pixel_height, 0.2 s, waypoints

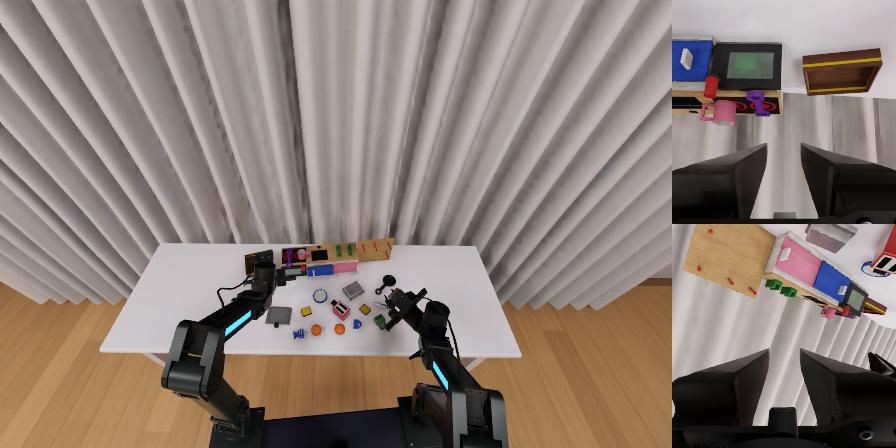R 176 817 437, -49 31 82, -75 34 -57, 25. L -226 835 535, -6 61 79, -100 2 -9, 26. Camera 1016, 0 73 68, 100 0 0

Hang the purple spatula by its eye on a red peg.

R386293193501485496499 L277269166488499499499
